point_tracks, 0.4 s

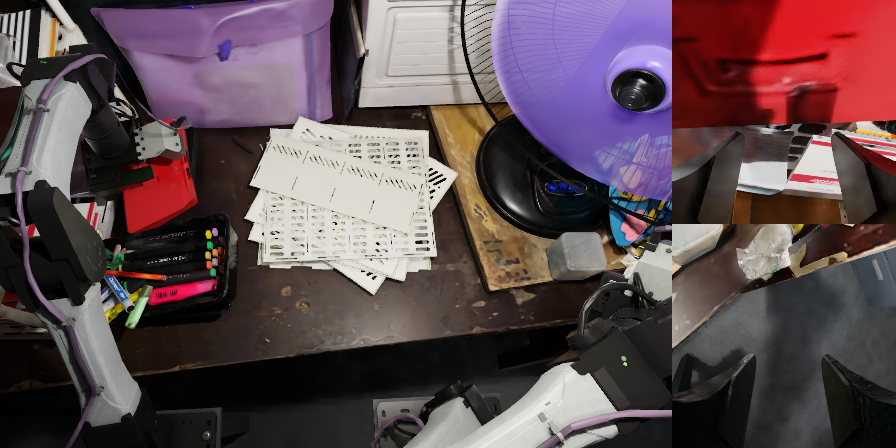R 403 150 616, 63 -10 77, 76 30 -58, 54. L -405 -83 822, -6 42 91, 29 88 -38, 70. Camera 821, 0 -37 -93
0: (622.0, 365.0, 0.523)
1: (604.6, 323.3, 0.638)
2: (667.3, 347.9, 0.595)
10: (81.2, 138.5, 0.713)
11: (113.2, 199.2, 0.805)
12: (108.2, 157.2, 0.839)

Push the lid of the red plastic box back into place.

0: (622.0, 365.1, 0.523)
1: (604.5, 323.2, 0.638)
2: (667.4, 347.9, 0.595)
10: (92.7, 133.9, 0.724)
11: (124.0, 193.3, 0.818)
12: (123.9, 150.6, 0.852)
